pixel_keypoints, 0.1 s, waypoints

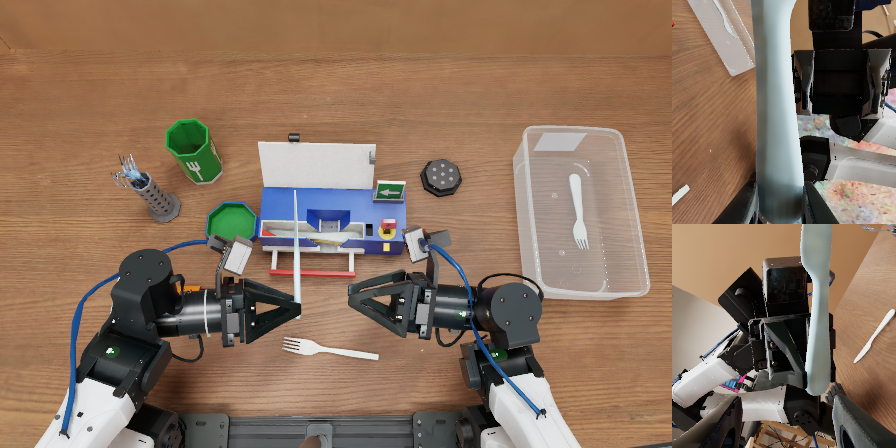R 28 93 610, -100 -9 0, 1 -11 99, 45. L -60 111 637, 98 -3 19, 19 16 -97, 22. Camera 861, -1 -35 -94

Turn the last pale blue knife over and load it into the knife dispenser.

R613616497521610495520591503 L370641495462644483462634475
